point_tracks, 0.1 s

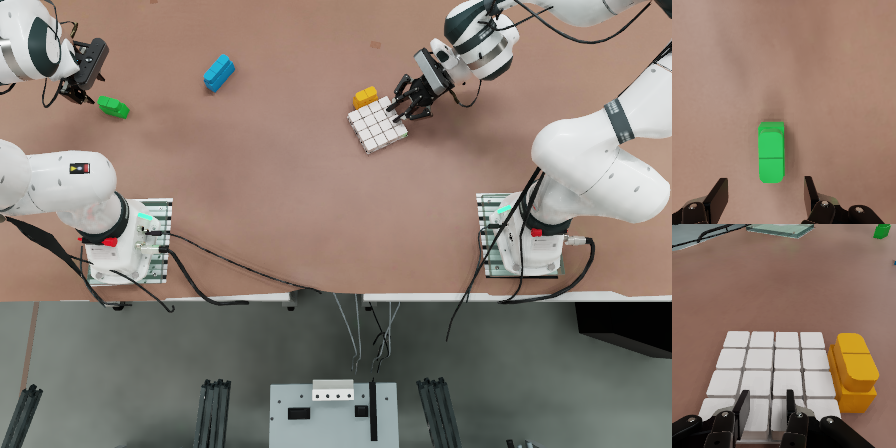R 161 -305 1233, -74 49 46, -44 -87 21, 35. L -634 -353 1170, -1 25 97, -28 93 -24, 67. Camera 1163, 0 -24 -97
0: (430.2, 86.9, 1.179)
1: (398.5, 122.2, 1.228)
2: (389.3, 106.1, 1.239)
10: (68.9, 62.8, 1.053)
11: (88.4, 104.3, 1.159)
12: (101.9, 76.0, 1.180)

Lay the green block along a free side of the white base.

0: (430.4, 87.3, 1.181)
1: (398.9, 122.5, 1.232)
2: (389.8, 106.5, 1.243)
10: (69.3, 63.6, 1.062)
11: (88.3, 104.6, 1.168)
12: (101.8, 76.4, 1.188)
